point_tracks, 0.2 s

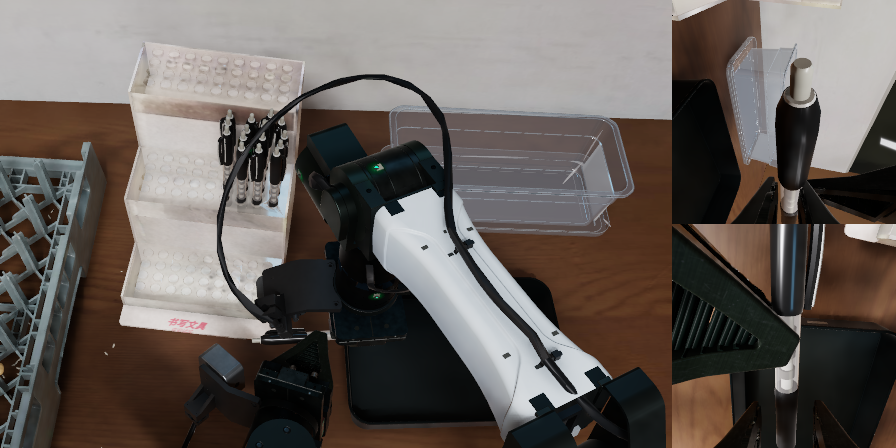R 21 106 779, -7 55 83, -12 -83 54, 23. L -19 122 780, 30 -68 67, 5 -69 -72, 9. Camera 879, 9 -54 -84
0: (369.5, 269.4, 0.679)
1: (359.3, 347.6, 0.767)
2: (353.6, 309.2, 0.791)
10: (276.1, 447.1, 0.699)
11: (318.1, 335.7, 0.769)
12: (317.2, 352.3, 0.790)

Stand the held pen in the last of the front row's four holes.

0: (383.7, 268.5, 0.658)
1: (367.8, 344.4, 0.750)
2: (361.9, 302.9, 0.772)
10: (269.8, 448.7, 0.698)
11: (312.2, 339.6, 0.771)
12: (311.8, 350.9, 0.785)
